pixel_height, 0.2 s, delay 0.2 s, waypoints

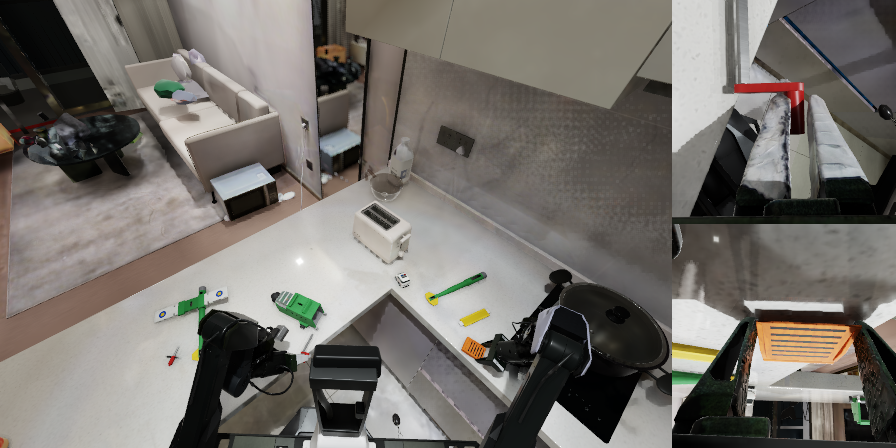R 469 952 339, -40 87 28, -61 -2 -79, 53. L -104 928 316, 74 58 34, 67 -65 -36, 12. Camera 966, 0 72 70, 100 0 0

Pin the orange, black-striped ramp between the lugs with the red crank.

R460347034501500500487 L304358037499500501488
